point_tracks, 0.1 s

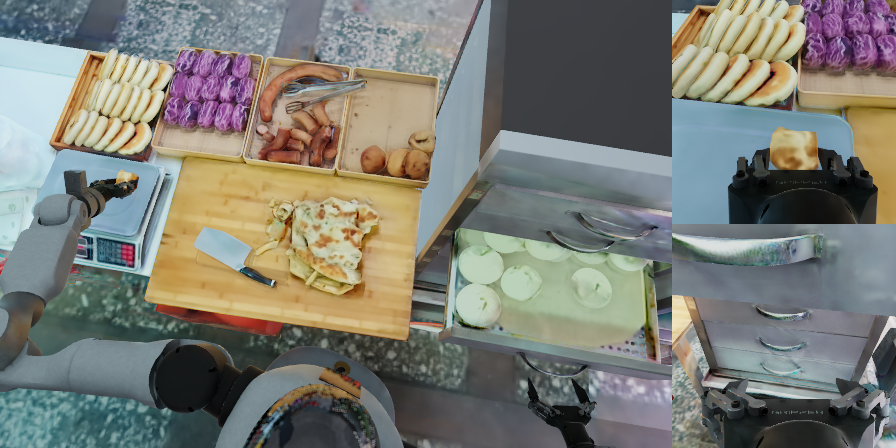R 517 372 1023, 3 -57 82, 100 2 -2, 102. L -621 -129 1252, 4 -37 93, 100 6 -2, 58. Camera 1254, 0 -34 -94
0: (571.2, 425.9, 0.925)
1: (524.6, 377.3, 1.024)
2: (575.5, 378.7, 1.022)
10: (103.6, 192.8, 1.140)
11: (138.9, 181.2, 1.251)
12: (112.9, 179.6, 1.252)

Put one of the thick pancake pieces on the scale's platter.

10: (103.6, 192.8, 1.141)
11: (138.7, 181.1, 1.251)
12: (112.9, 179.5, 1.252)
